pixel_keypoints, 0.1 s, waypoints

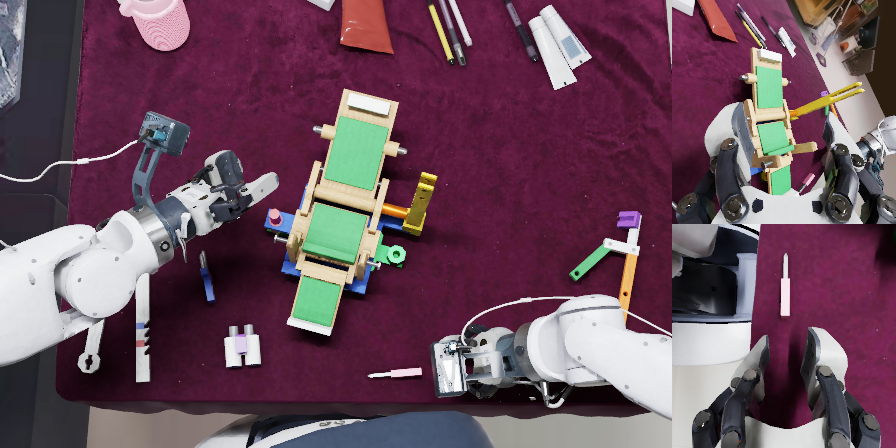R 155 199 1260, -65 23 72, -9 -97 24, 31. L -100 -63 1122, 74 -49 46, 62 25 -74, 70. Camera 1326, 0 -24 -97

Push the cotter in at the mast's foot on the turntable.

R677696500612742500607683500 L342492499440434501402413498
